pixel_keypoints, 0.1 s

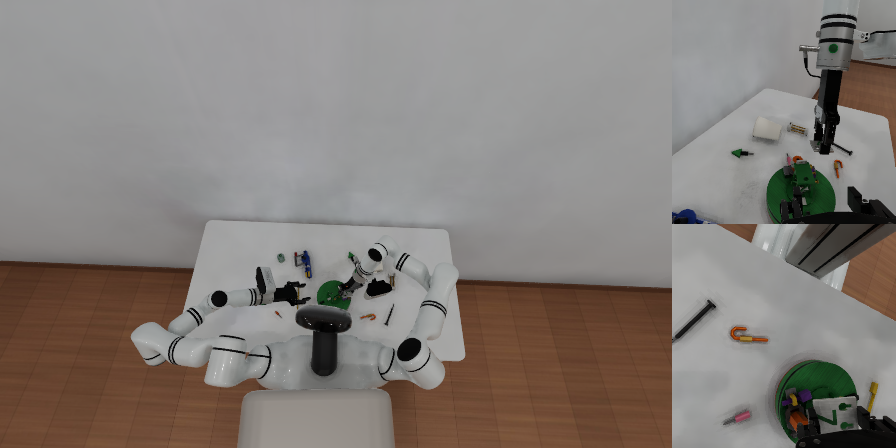R 43 263 1367, -30 56 77, -87 18 -47, 45. L -118 253 1300, 79 4 61, 37 77 -53, 51. Camera 1473, 1 -50 -86

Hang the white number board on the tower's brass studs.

R517577488511596485499601488 L444608497476617491469587494
